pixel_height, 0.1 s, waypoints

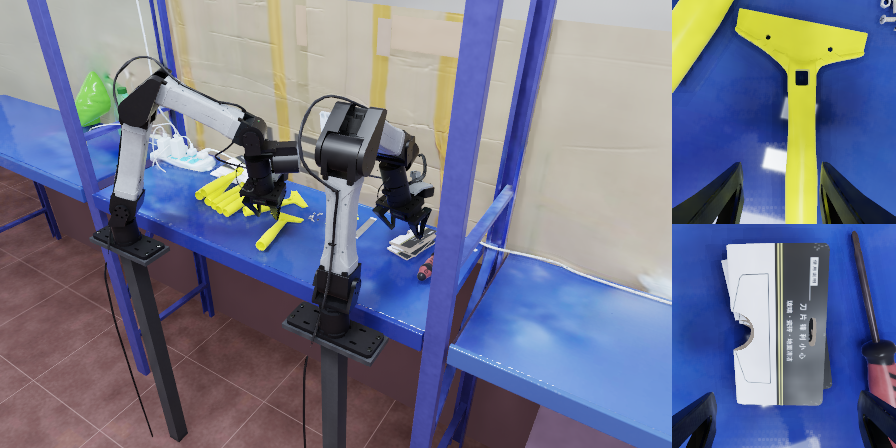R 173 684 1055, 25 96 9, 70 -12 -71, 84. L -175 686 1130, 5 97 24, 96 2 -29, 48. Camera 749, 0 54 84, 100 0 0

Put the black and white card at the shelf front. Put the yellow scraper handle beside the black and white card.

R407231053501501500499 L272219045500500499499
